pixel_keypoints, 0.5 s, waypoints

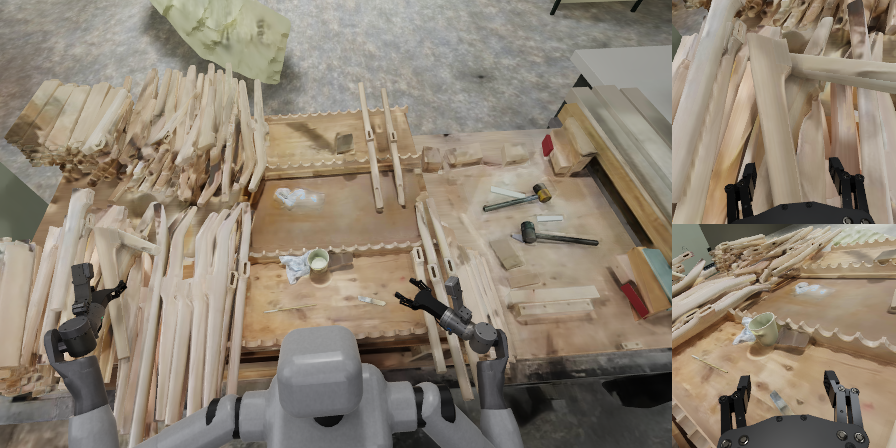R 219 201 1110, -73 -46 50, 68 -45 57, 72. L -687 187 1062, -31 -32 89, 95 -17 27, 72. Camera 1206, 0 -56 -83

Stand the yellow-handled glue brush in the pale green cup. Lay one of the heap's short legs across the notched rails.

R561596524520600518531570524 L264612543285578536254590533
